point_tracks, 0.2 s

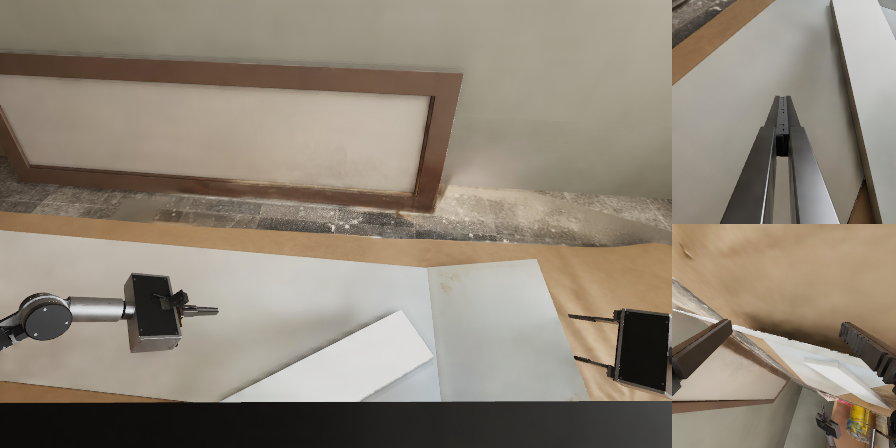R 581 276 787, -53 7 85, -37 88 -30, 92. L -293 207 756, 63 22 74, 47 66 -59, 0. Base. Camera 865, 0 -66 -75
0: (636.4, 349.0, 0.685)
1: (575.2, 314.4, 0.804)
2: (568.5, 359.1, 0.770)
10: (159.0, 310.6, 0.666)
11: (213.1, 314.9, 0.750)
12: (211.0, 308.0, 0.762)
base: (0.000, 0.000, 0.000)

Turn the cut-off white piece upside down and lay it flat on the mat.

0: (639.2, 346.4, 0.674)
1: (575.9, 310.1, 0.789)
2: (569.1, 355.9, 0.758)
10: (159.0, 310.6, 0.666)
11: (213.0, 314.9, 0.750)
12: (211.0, 308.0, 0.762)
base: (0.000, 0.000, -0.001)
